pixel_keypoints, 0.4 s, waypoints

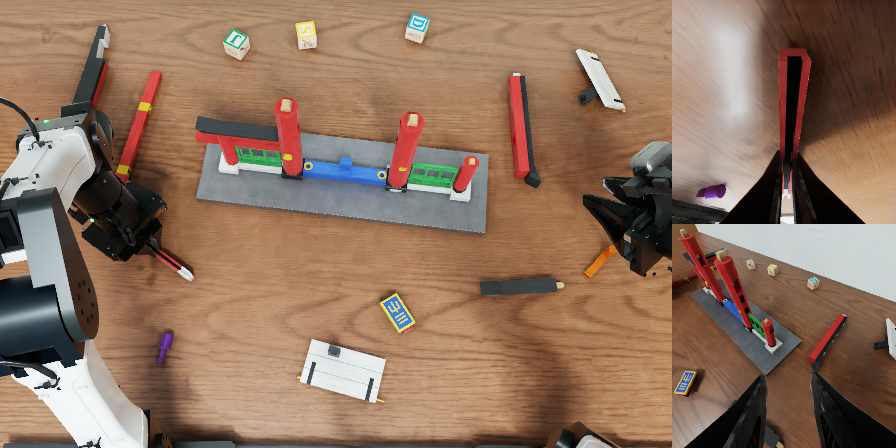R 307 -34 725, -56 -46 69, 77 -60 23, 34. L -263 35 901, 21 50 84, 59 -75 30, 9. Camera 885, 1 -33 -94

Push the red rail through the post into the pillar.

R859532500748479499781434501 L298475433340513451329527458
